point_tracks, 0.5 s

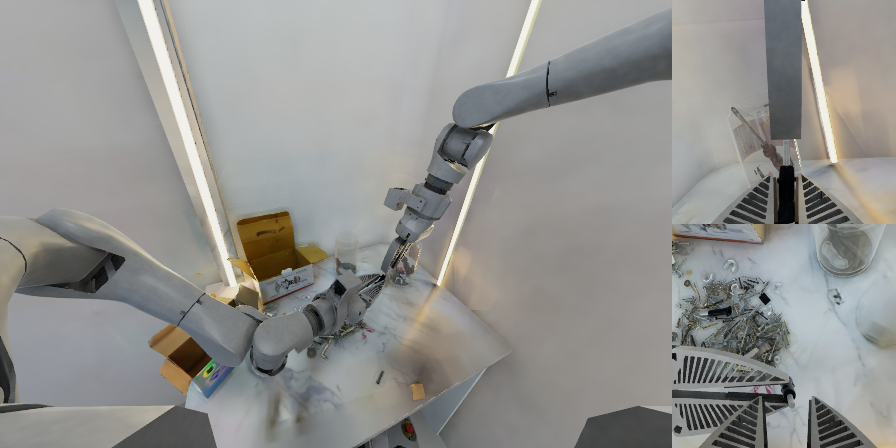R 151 116 574, -29 82 50, 72 -16 68, 32. L 125 164 595, 72 -16 68, 63 56 -54, 14. Base. Camera 603, 0 -86 -51
0: (409.6, 231.3, 0.514)
1: (384.5, 268.3, 0.557)
2: (394.6, 262.8, 0.592)
10: (351.6, 297.3, 0.514)
11: (383.6, 284.8, 0.586)
12: (374.8, 276.4, 0.604)
base: (0.000, 0.000, 0.000)

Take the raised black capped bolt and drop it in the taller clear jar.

0: (409.3, 231.2, 0.515)
1: (384.2, 268.2, 0.557)
2: (394.4, 262.7, 0.593)
10: (351.1, 298.6, 0.514)
11: (382.3, 285.5, 0.588)
12: (374.9, 278.5, 0.603)
